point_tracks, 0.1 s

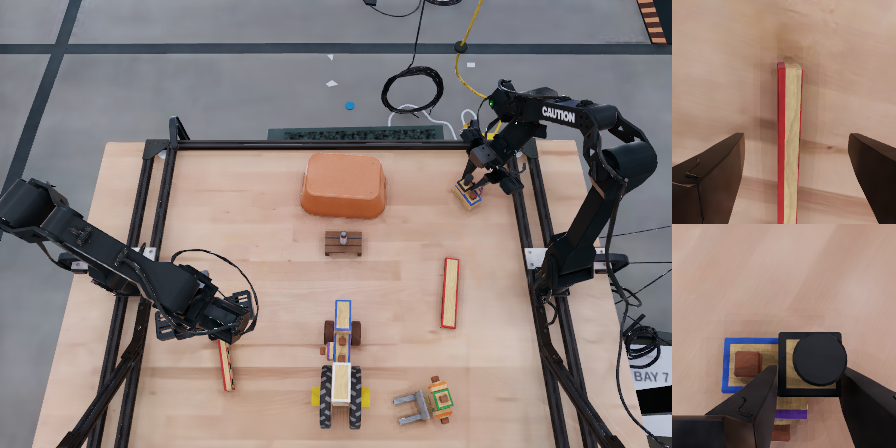R 317 -101 1099, -43 57 70, -48 -80 36, 31. L -245 203 948, 2 40 91, 97 -22 7, 53. Camera 1021, -1 -41 -91
0: (505.7, 145.8, 1.016)
1: (477.2, 189.3, 1.090)
2: (464.5, 172.7, 1.108)
10: (198.1, 310.0, 0.838)
11: (233.2, 319.7, 0.950)
12: (197.4, 328.2, 0.945)

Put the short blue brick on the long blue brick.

0: (505.2, 142.3, 0.978)
1: (473.0, 182.6, 1.060)
2: (467.8, 175.9, 1.067)
10: (198.0, 309.9, 0.838)
11: (233.3, 319.6, 0.950)
12: (197.3, 328.3, 0.945)
